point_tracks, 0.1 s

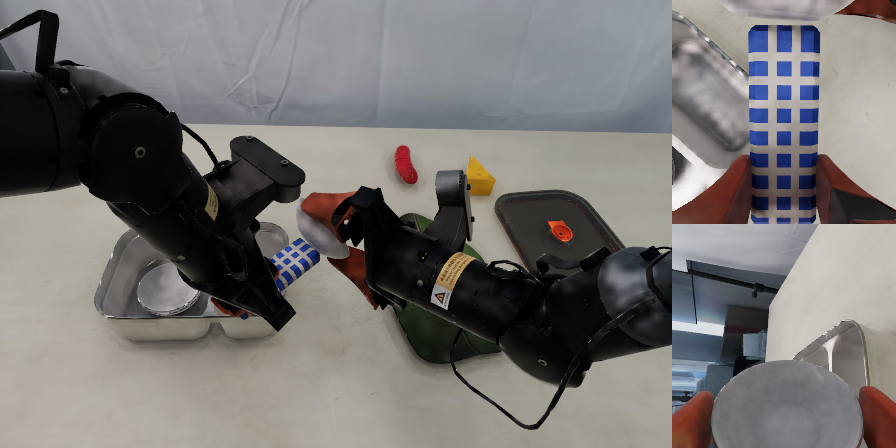R -6 7 465, -75 -31 58, 28 64 72, 77. L -81 62 431, 20 52 83, 70 52 -49, 33. Camera 485, 2 -71 -70
0: (432.8, 275.7, 0.396)
1: (315.0, 199.1, 0.430)
2: (342.9, 259.1, 0.500)
10: (192.2, 224.0, 0.331)
11: (268.7, 306.5, 0.418)
12: (234.6, 273.6, 0.444)

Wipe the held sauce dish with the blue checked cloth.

0: (433.1, 275.9, 0.398)
1: (315.4, 206.7, 0.435)
2: (345.1, 251.5, 0.499)
10: (147.5, 241.2, 0.315)
11: (231.6, 319.4, 0.405)
12: (206.8, 293.1, 0.424)
